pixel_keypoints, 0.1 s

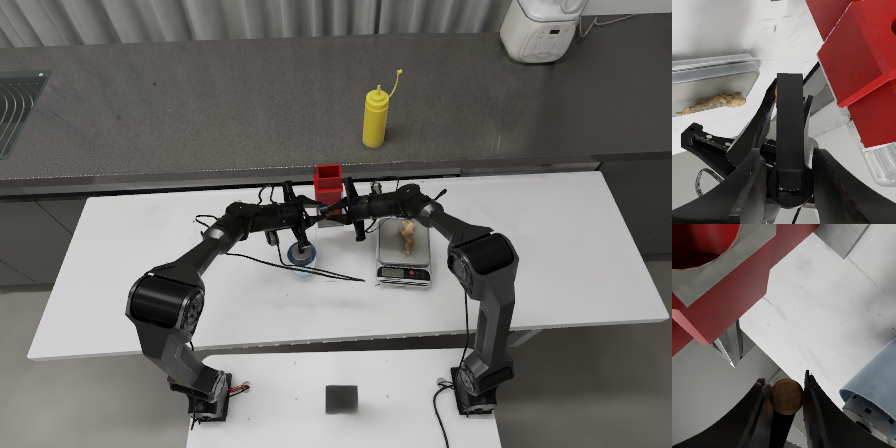R -15 -28 1018, -83 10 54, 25 95 20, 17. L -40 -32 965, 74 -10 67, -29 -94 17, 25. Camera 983, -1 -53 -85

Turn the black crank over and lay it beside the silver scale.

R535475500493478502495489498 L443487500480462502487500498
